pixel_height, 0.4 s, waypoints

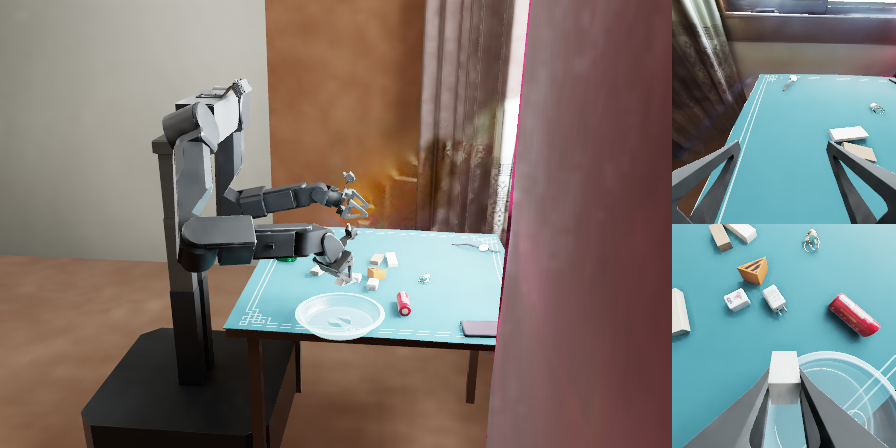R 25 731 1582, 41 83 38, 70 -2 -72, 29. L 99 698 2055, 94 34 -9, -9 -3 -100, 99. Camera 816, 0 34 94, 100 0 0

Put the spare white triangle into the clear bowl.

R341292075505510496490 L365210118
